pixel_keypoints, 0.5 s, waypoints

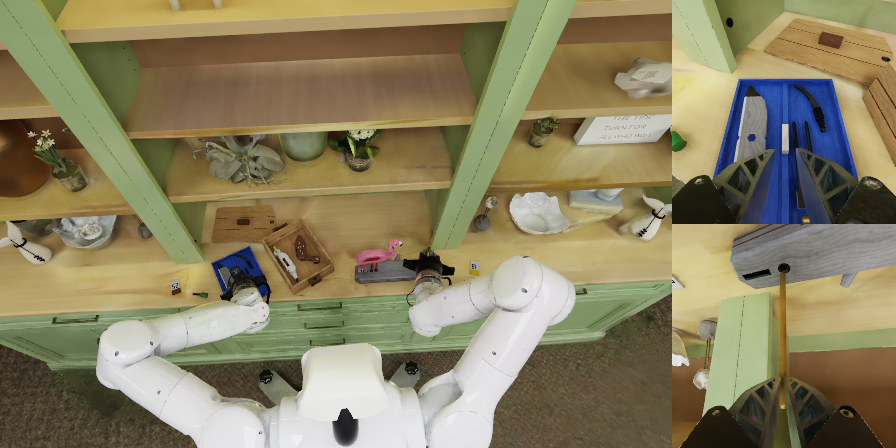R 289 81 1243, 19 -45 87, -98 -16 13, 6. L -313 187 1324, -32 -14 94, 88 -40 24, 18. Camera 1265, -2 -54 -84

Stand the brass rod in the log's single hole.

R591572509593542509588540508 L410600500413579501400589499
